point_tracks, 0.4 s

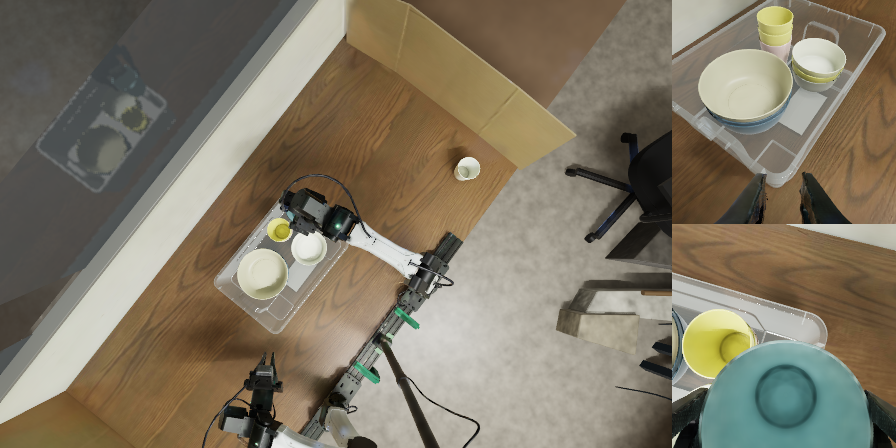R -114 -43 1196, -52 -13 84, 37 -92 8, 77. L -194 383 1159, 6 -83 56, 100 7 -2, 20. Camera 1443, 0 -7 -100
0: (317.4, 214.2, 1.095)
1: (291.7, 224.8, 1.192)
2: (304.1, 194.6, 1.200)
10: (262.0, 401.2, 1.092)
11: (275.9, 357.0, 1.159)
12: (262.0, 356.0, 1.159)

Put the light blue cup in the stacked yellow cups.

0: (311.6, 218.5, 1.091)
1: (287.2, 227.4, 1.188)
2: (297.7, 200.1, 1.195)
10: (262.0, 401.2, 1.092)
11: (275.9, 357.0, 1.158)
12: (262.0, 356.0, 1.159)
